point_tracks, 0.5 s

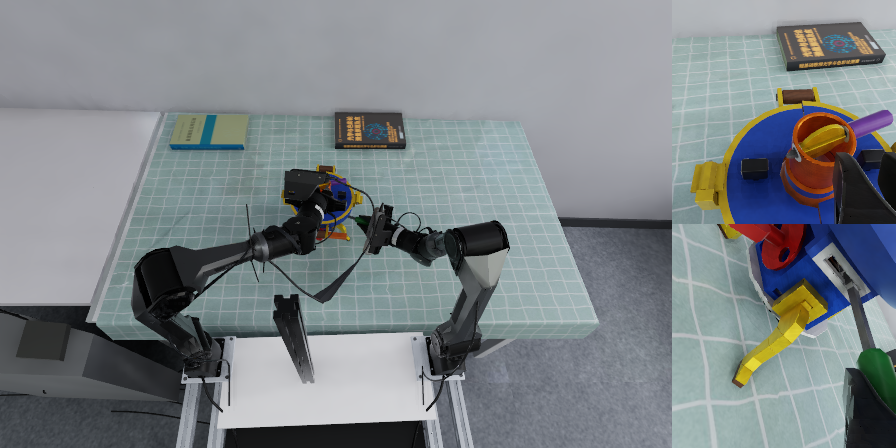R 78 -8 1035, -68 -37 63, 26 -93 -26, 16. L -37 -86 895, 14 -48 87, 99 14 -8, 18. Camera 968, 2 -52 -85
0: (395.2, 237.4, 0.959)
1: (361.1, 226.8, 1.040)
2: (364.5, 215.4, 1.030)
10: (311.7, 211.2, 0.791)
11: (328.7, 190.9, 0.893)
12: (314.0, 188.9, 0.897)

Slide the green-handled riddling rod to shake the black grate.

0: (394.6, 237.8, 0.958)
1: (360.0, 229.0, 1.040)
2: (364.7, 213.9, 1.028)
10: (311.7, 211.2, 0.791)
11: (328.6, 190.9, 0.894)
12: (314.3, 188.9, 0.897)
